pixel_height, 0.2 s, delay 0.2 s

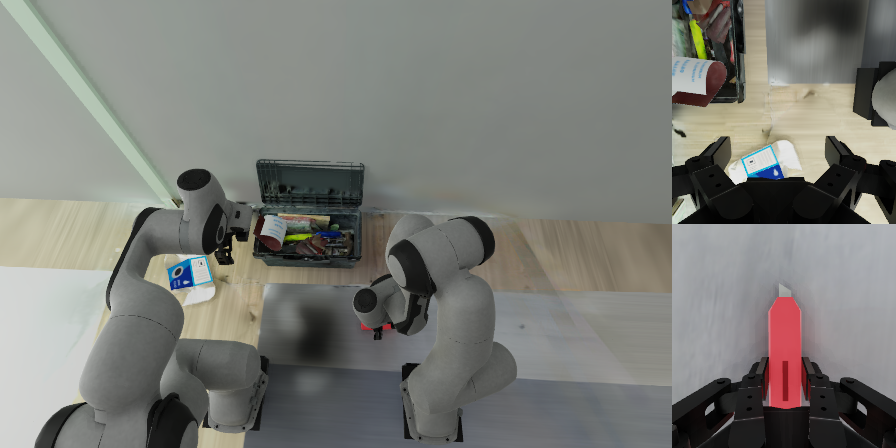R 146 1335 297, 21 98 1, 3 1 -100, 28. L -300 961 433, 0 100 -3, -4 -3 -100, 85. Camera 1357, 0 88 47, 100 1 0

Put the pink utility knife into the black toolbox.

R379324034500500499472
